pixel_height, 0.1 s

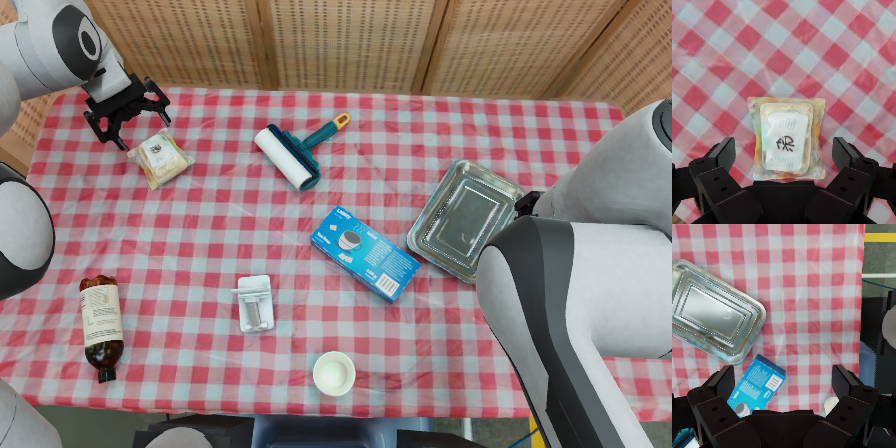R 250 566 150, 2 100 -1, -6 0 -100, 85. L -372 755 471, 15 97 -19, -79 1 -62, 85. Camera 874, 1 94 35, 100 -1 0

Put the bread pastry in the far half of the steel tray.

L149138097500501500501
